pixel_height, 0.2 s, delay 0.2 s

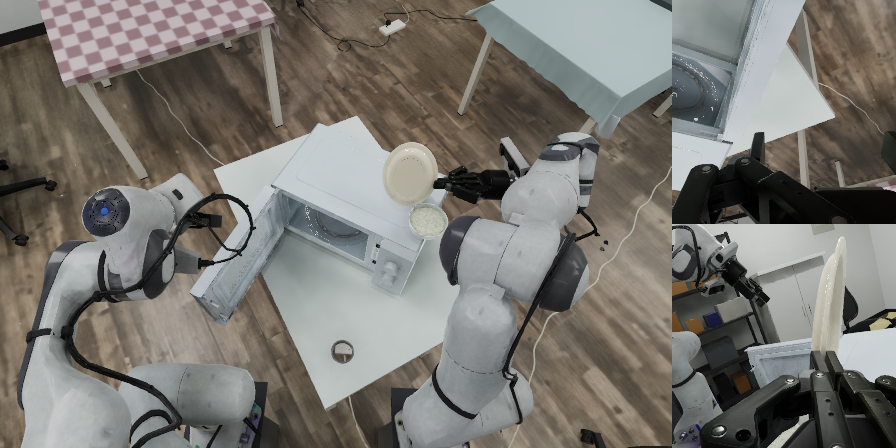R 261 790 576, -100 -6 -3, -5 32 95, 6. L -307 784 463, 4 88 48, -100 0 7, 88. Camera 1177, 1 86 50, 100 -2 0

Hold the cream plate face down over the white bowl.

R451193401461510520494
